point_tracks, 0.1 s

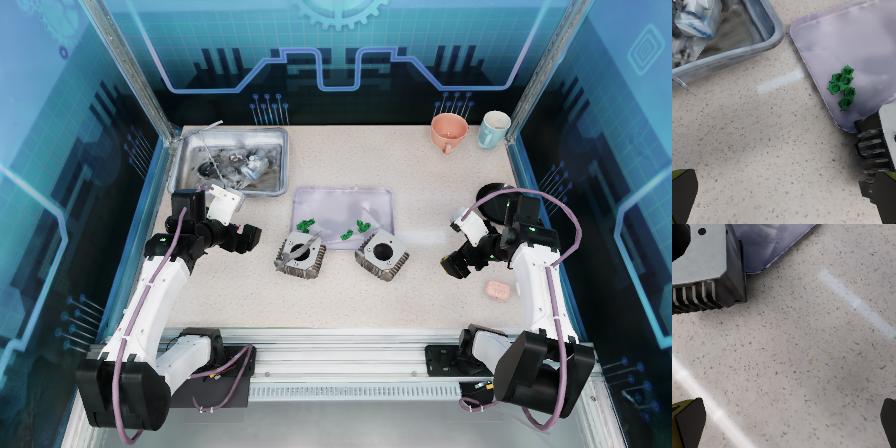R 293 60 904, -40 8 91, 70 -61 36, 92. L -235 1 904, 30 -18 94, 91 36 -22, 92. Camera 960, -1 -50 -86
0: (497.5, 247.9, 0.794)
1: (444.0, 264.0, 0.884)
2: (471.3, 234.3, 0.924)
10: (206.9, 234.7, 0.792)
11: (258.1, 232.7, 0.891)
12: (218.7, 216.0, 0.916)

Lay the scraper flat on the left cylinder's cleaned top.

done
